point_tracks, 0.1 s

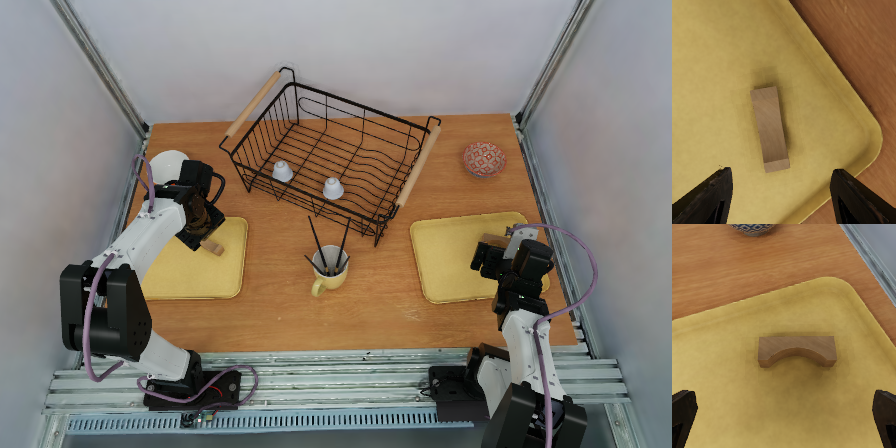R 380 61 941, 19 -39 90, 97 22 -11, 92. L -313 18 970, -16 23 96, 63 -73 28, 53. Camera 951, -2 -49 -87
0: (512.0, 277.3, 0.833)
1: (477.3, 245.0, 0.947)
2: (527.1, 256.2, 0.935)
10: (195.0, 219.1, 0.855)
11: (214.3, 220.3, 0.981)
12: (192.1, 242.9, 0.960)

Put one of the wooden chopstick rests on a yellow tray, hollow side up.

0: (512.5, 277.9, 0.847)
1: (479.3, 243.5, 0.958)
2: (529.1, 253.4, 0.943)
10: (194.7, 217.9, 0.861)
11: (213.6, 223.7, 0.986)
12: (193.3, 247.1, 0.960)
